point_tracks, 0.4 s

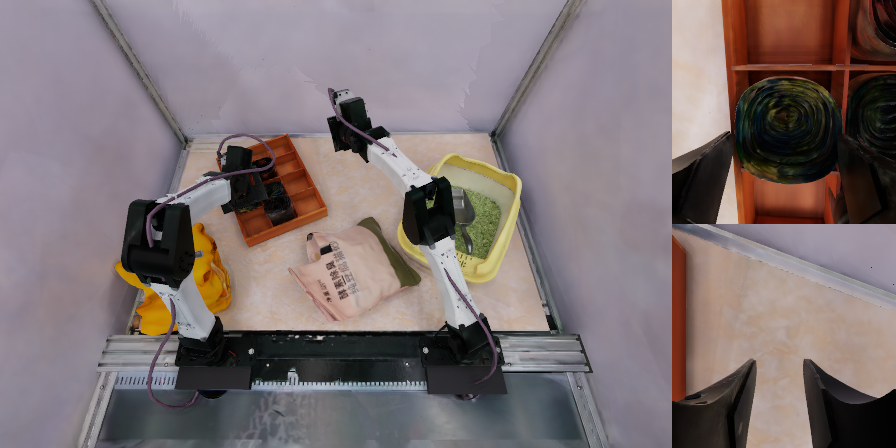R 19 -271 1011, -28 -40 87, 93 -33 14, 39. L -282 -72 985, -24 -6 97, 91 -36 20, 80. Camera 874, -4 -50 -87
0: (354.1, 146.0, 0.906)
1: (333.3, 141.7, 1.006)
2: (350.3, 136.4, 1.015)
10: (243.5, 200.8, 0.869)
11: (260.8, 195.5, 0.995)
12: (229.7, 206.7, 0.975)

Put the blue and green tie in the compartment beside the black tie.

0: (354.1, 146.0, 0.906)
1: (333.2, 141.8, 1.006)
2: (350.4, 136.4, 1.015)
10: (243.2, 200.6, 0.868)
11: (253.1, 198.2, 0.989)
12: (238.0, 203.5, 0.980)
